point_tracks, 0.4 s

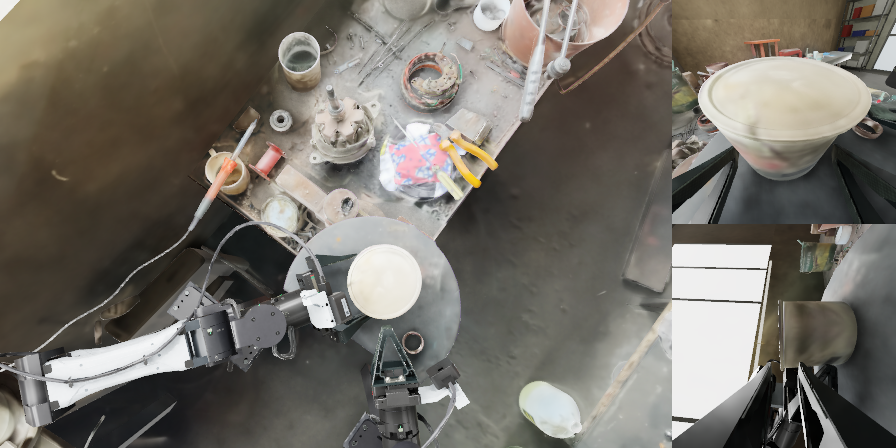R 80 171 683, -12 -99 3, 4 3 100, 29. L 37 102 740, 91 -30 27, 32 95 -3, 97. Camera 982, 0 -10 -99
0: (398.2, 415.9, 0.679)
1: (389.9, 340.1, 0.658)
2: (387.4, 333.0, 0.707)
10: (289.6, 311.6, 0.707)
11: (369.7, 319.6, 0.738)
12: (346.7, 252.0, 0.742)

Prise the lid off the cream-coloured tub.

10: (291.7, 311.4, 0.693)
11: (374.3, 319.6, 0.720)
12: (350.3, 249.8, 0.722)
